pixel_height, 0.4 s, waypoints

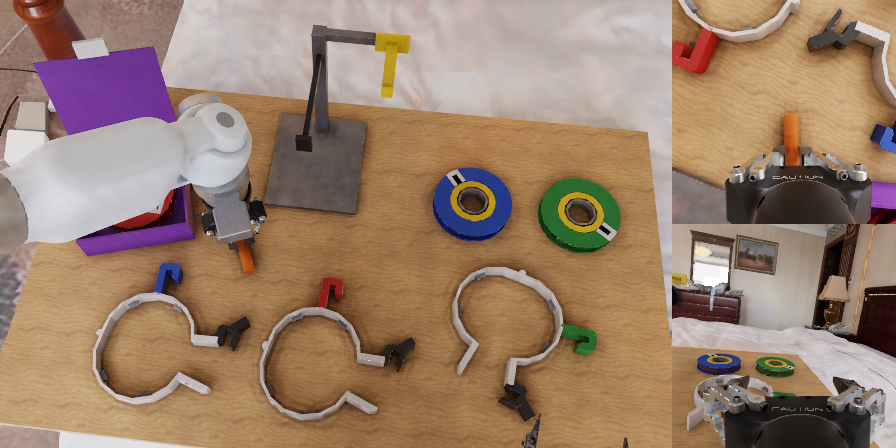R 303 844 139, 32 9 94, 94 -12 -31, 101. L -148 962 433, 0 100 0, -95 0 -30, 17. Camera 1072, 0 90 44, 100 0 0

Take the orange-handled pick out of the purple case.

R565417239508490489460 L243246111500500500514
